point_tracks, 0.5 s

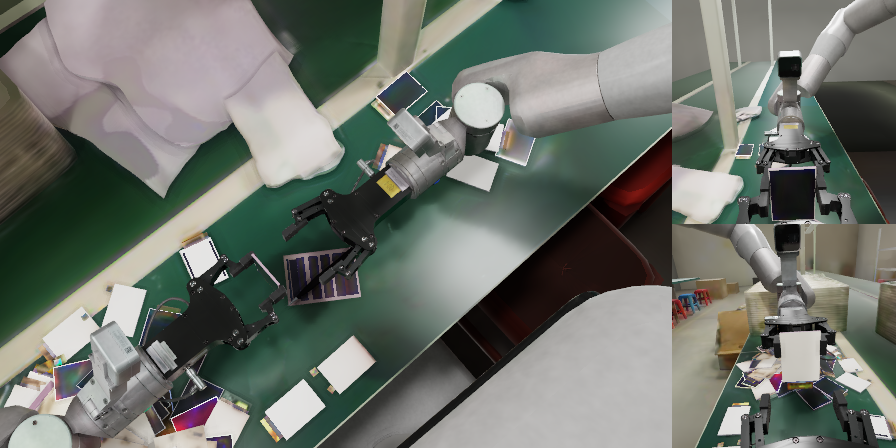R -27 31 734, -76 62 -19, -65 -72 24, 60. L -83 61 688, 75 -62 21, 66 71 -24, 43. Camera 844, 0 -32 -95
0: (390.8, 187.6, 0.758)
1: (335.0, 277.1, 0.724)
2: (290.4, 225.6, 0.744)
10: (168.4, 355.6, 0.663)
11: (277.5, 302.8, 0.681)
12: (240.5, 259.7, 0.696)

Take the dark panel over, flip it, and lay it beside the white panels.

0: (386.4, 191.3, 0.755)
1: (330.5, 281.4, 0.722)
2: (285.7, 229.7, 0.742)
10: (171.7, 354.7, 0.667)
11: (279.2, 301.4, 0.682)
12: (244.8, 260.5, 0.696)
